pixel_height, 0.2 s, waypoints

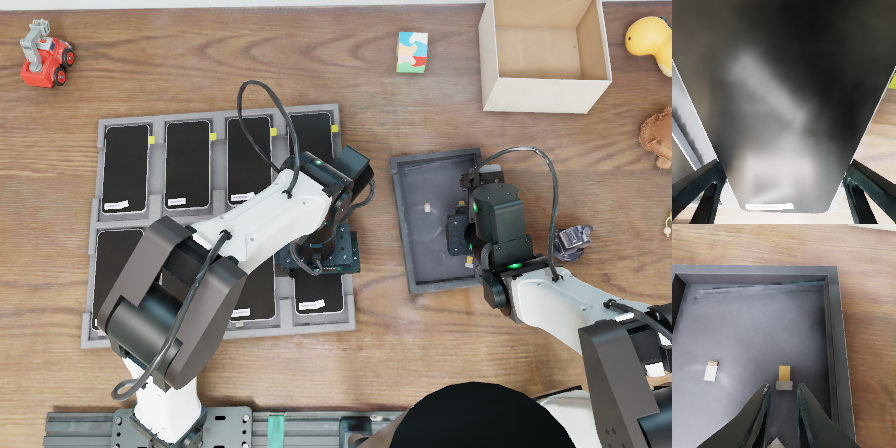R 198 850 319, -7 72 69, 99 -1 11, 19. L -43 853 219, -2 98 -18, 100 3 7, 76. Camera 885, -2 94 33, 100 2 0

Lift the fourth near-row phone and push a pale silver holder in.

R467209036500500500501 L318272028499500500484
